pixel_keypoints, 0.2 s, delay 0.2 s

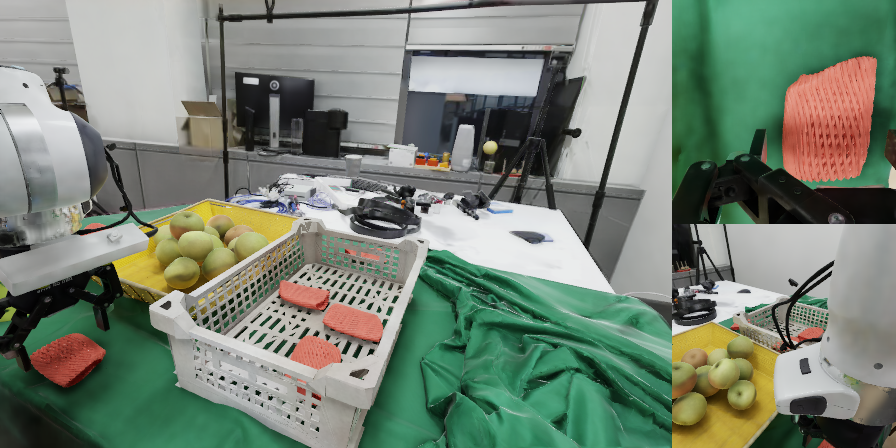R -367 169 448, -5 94 34, -47 28 -84, 87. Camera 357, 5 -94 -34

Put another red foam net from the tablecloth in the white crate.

R215588505278667507184743500
